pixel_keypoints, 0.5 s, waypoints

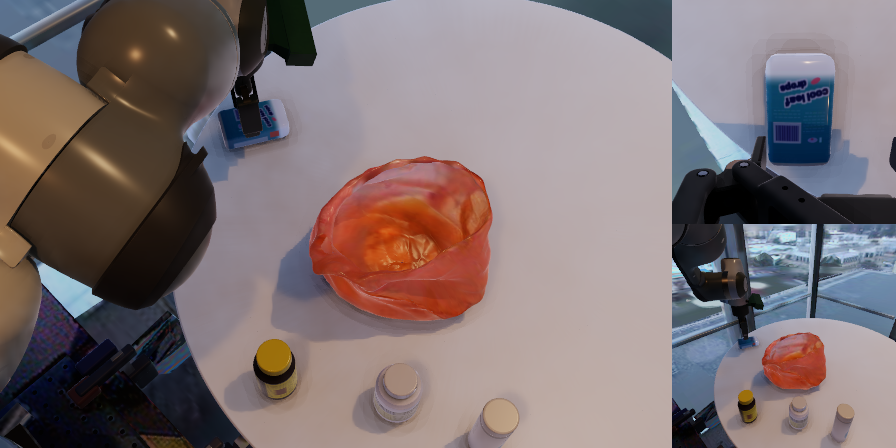R -131 -165 1144, 1 47 88, 25 85 -46, 89. Camera 995, 0 -49 -87

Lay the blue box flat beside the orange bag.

R405246515406286513421371513
